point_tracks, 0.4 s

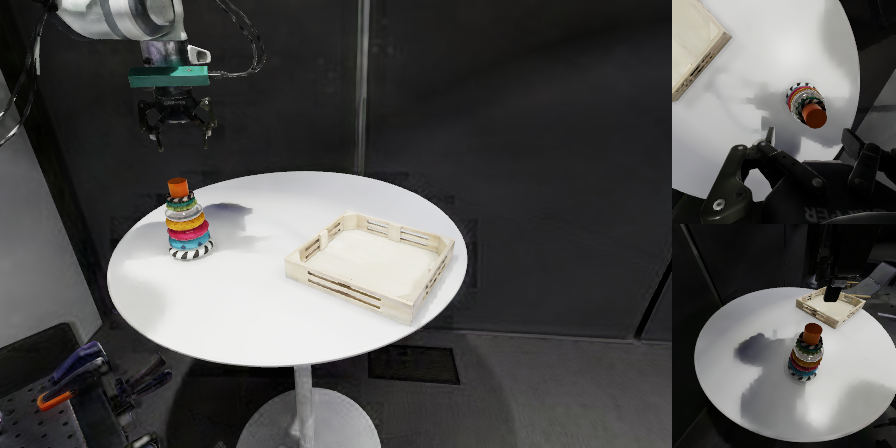R -332 -163 828, -1 88 48, -97 12 -23, 88. Camera 520, 0 -88 -48
0: (173.5, 92.3, 0.771)
1: (210.0, 147.9, 0.840)
2: (157.9, 151.4, 0.815)

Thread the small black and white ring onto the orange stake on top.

done
